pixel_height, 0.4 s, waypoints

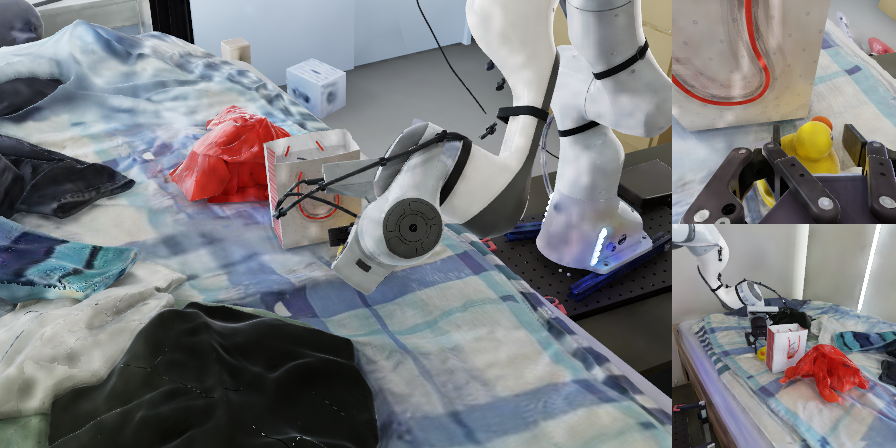R 52 699 1009, -12 57 81, 99 -3 17, 61. Camera 735, 0 56 83, 100 -1 0

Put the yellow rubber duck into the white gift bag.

R366232034499503502460
